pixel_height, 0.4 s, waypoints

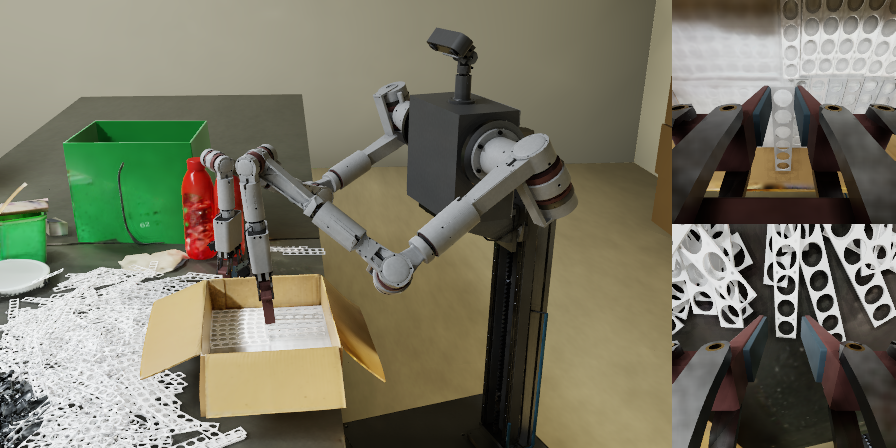R -264 811 1768, 0 100 2, 30 -2 95, 31. L -138 716 1421, 10 99 0, -12 1 99, 20. Camera 839, 0 34 94, 100 0 0

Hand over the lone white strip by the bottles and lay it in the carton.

R232288020500500500501 L272324098500500500498
